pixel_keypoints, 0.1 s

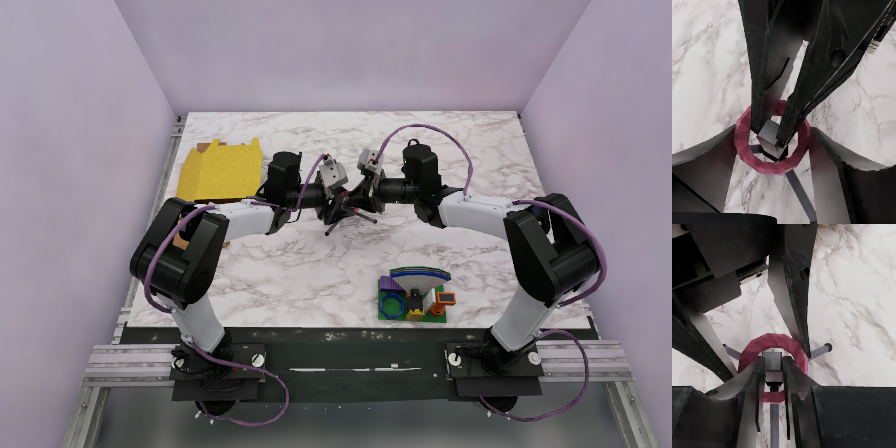R 35 -61 851, -92 -5 38, 24 -85 46, 16. L 30 -56 863, 92 -9 38, 26 86 -43, 56. Camera 848, 0 -48 -88

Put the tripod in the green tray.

R566453467515458473516448465 L465466477513472490510454471
